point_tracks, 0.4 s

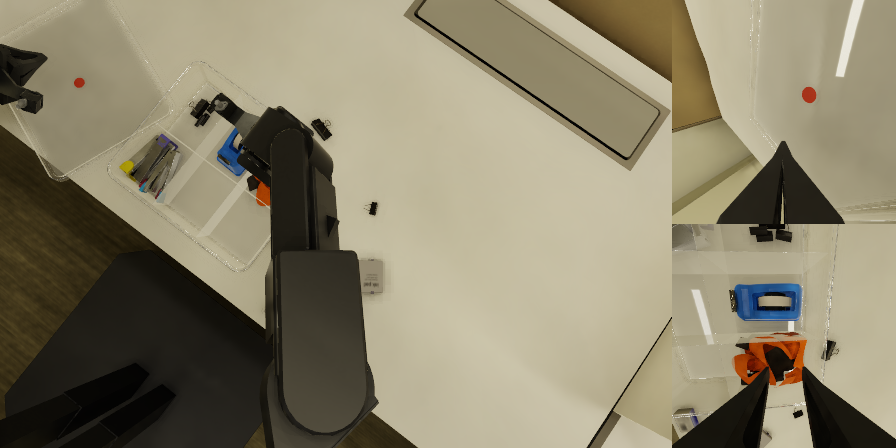R -94 -114 761, -8 -5 100, 61 -79 1, 36. L -516 -289 820, 42 -47 78, -43 65 63, 0. Camera 832, 0 -12 -99
0: (274.5, 144.5, 0.641)
1: (267.2, 166.8, 0.760)
2: (288.6, 139.3, 0.761)
10: (-31.8, 73.4, 0.727)
11: (38.6, 62.6, 0.826)
12: (39.0, 52.6, 0.814)

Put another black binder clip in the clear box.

0: (319.4, 165.3, 0.637)
1: (309.7, 190.5, 0.757)
2: (328.9, 156.2, 0.757)
10: (-31.8, 73.4, 0.727)
11: (38.7, 62.7, 0.826)
12: (39.1, 52.7, 0.814)
